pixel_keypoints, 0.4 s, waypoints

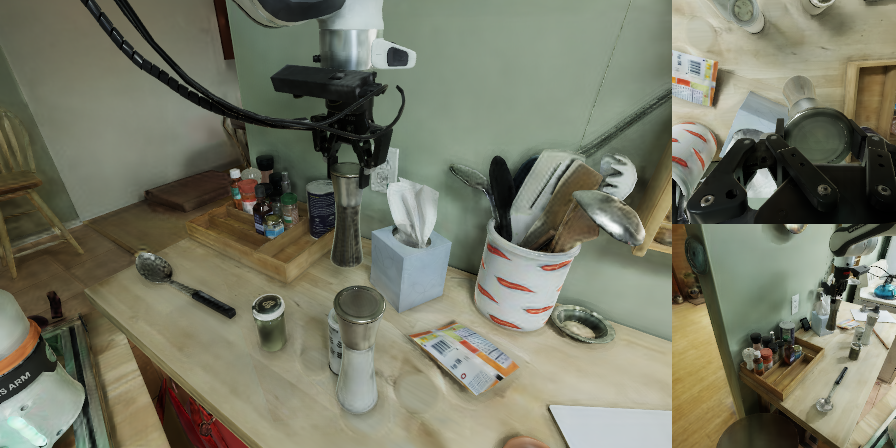R 20 -77 556, 0 86 51, -78 -32 54, 63. Camera 478, -2 -87 -50

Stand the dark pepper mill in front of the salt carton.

R464297726476392725460388677
